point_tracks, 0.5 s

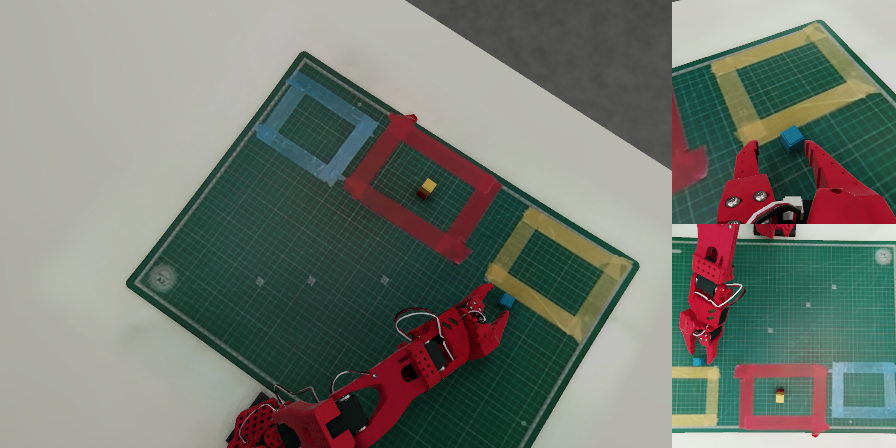R 218 107 711, 72 -27 64, 47 86 -17, 34. Camera 764, 0 -19 -98
0: (444.0, 338.8, 0.634)
1: (485.6, 285.4, 0.715)
2: (506.3, 320.4, 0.706)

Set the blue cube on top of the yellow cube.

0: (445.3, 340.8, 0.634)
1: (487.3, 287.3, 0.715)
2: (508.0, 323.1, 0.705)
